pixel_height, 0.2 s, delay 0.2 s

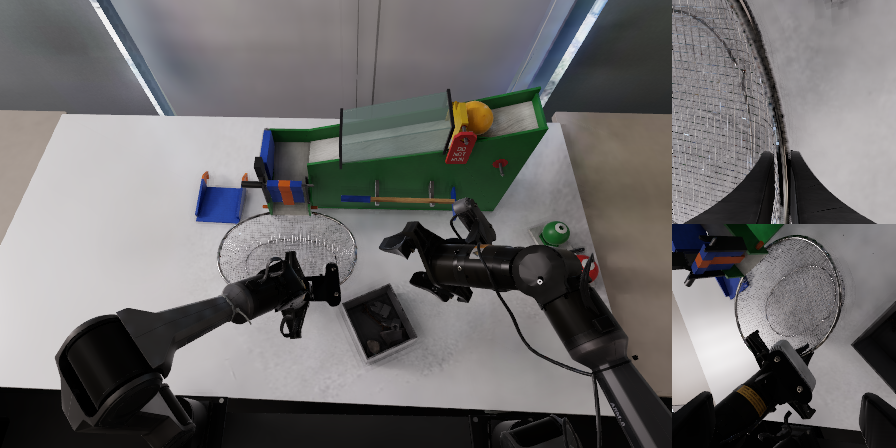R 94 593 237, -63 70 33, 59 71 -39, 82. L -98 807 245, 0 98 22, 8 22 -97, 9. Camera 875, -2 89 46, 100 2 0

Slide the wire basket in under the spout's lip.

R404262281500500500501 L298295065498499501491
